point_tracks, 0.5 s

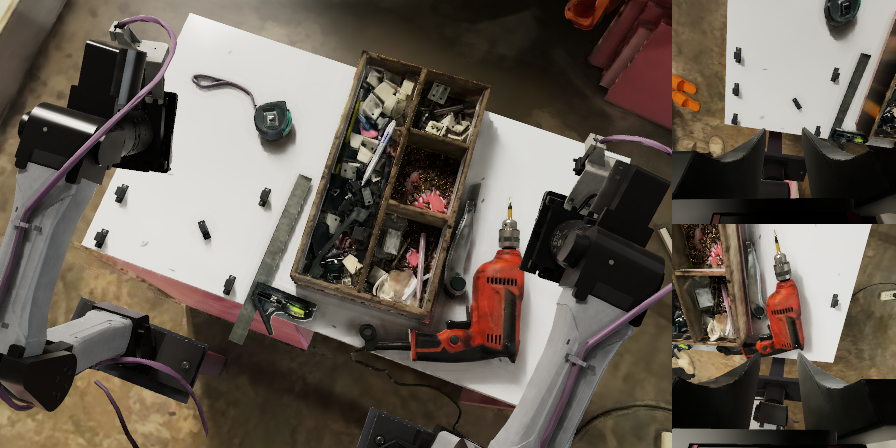R 269 44 883, 5 -14 99, 95 30 0, 39. L -248 -98 927, 8 -20 98, 99 15 -5, 38. Camera 1112, 0 -23 -97
0: (571.0, 278.4, 0.765)
1: (522.2, 251.1, 0.883)
2: (565.5, 264.6, 0.883)
10: (119.2, 161.3, 0.810)
11: (174.5, 154.7, 0.926)
12: (132.9, 148.7, 0.929)

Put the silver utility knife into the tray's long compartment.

0: (548.0, 247.6, 0.826)
1: (496.0, 230.8, 0.943)
2: (535.3, 243.1, 0.948)
10: (150.3, 193.9, 0.862)
11: (190.8, 180.3, 0.980)
12: (150.9, 183.9, 0.980)
